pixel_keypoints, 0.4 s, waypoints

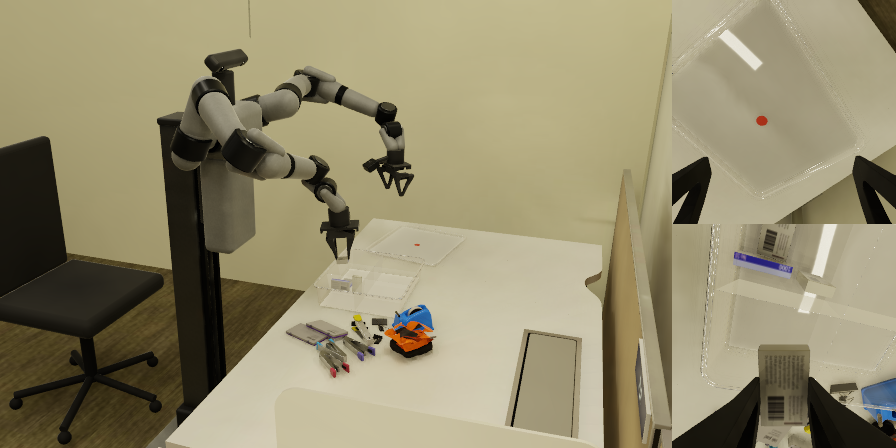R 18 86 1853, 9 95 31, 99 -6 -10, 29. L 191 -114 2219, 0 94 34, -42 -31 86, 89. Camera 850, 0 -94 -34

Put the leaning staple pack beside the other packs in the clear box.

R515477524512537529525536526 L559395500
